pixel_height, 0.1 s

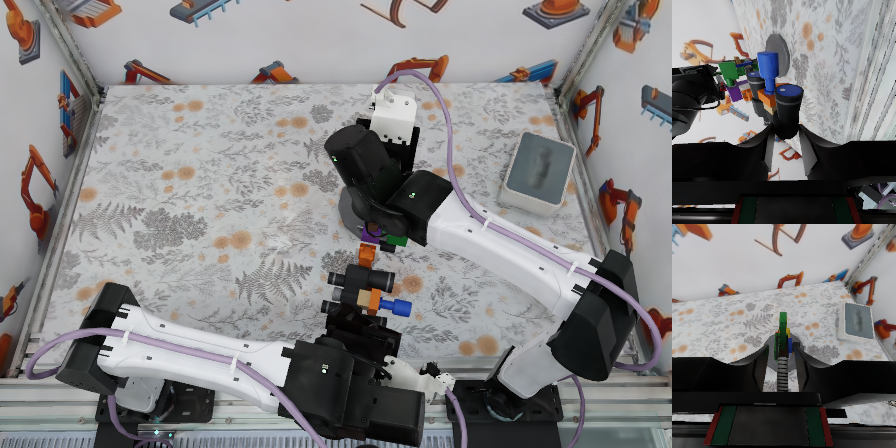R 87 671 528, 19 31 93, 98 -1 -20, 41. L 21 713 246, 29 62 73, -13 78 -61, 37. Camera 948, 1 87 50, 100 -1 0

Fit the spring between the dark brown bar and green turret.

R385152273499500499501 L347323235500500500463
